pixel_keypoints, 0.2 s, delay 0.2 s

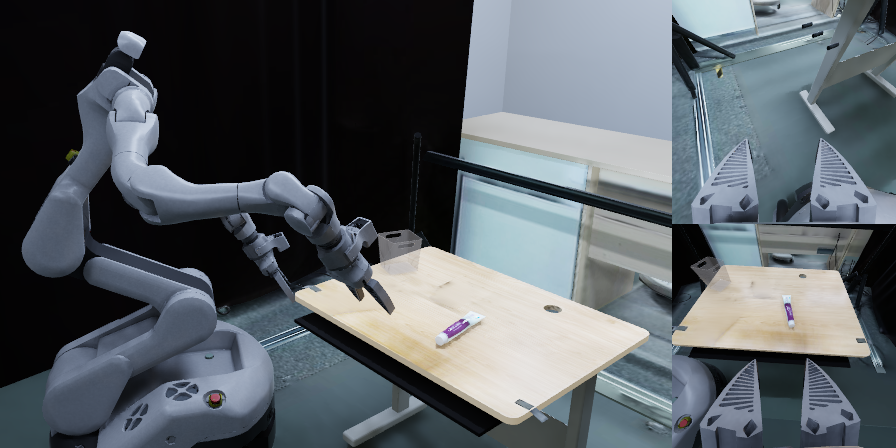R 89 179 1565, 42 62 66, 70 25 -67, 83. L -159 234 2362, 50 77 40, 24 32 -92, 119. Base. Camera 883, 0 -94 -34

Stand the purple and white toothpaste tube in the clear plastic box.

R518571500522605500555627500 L436562500 B515488521
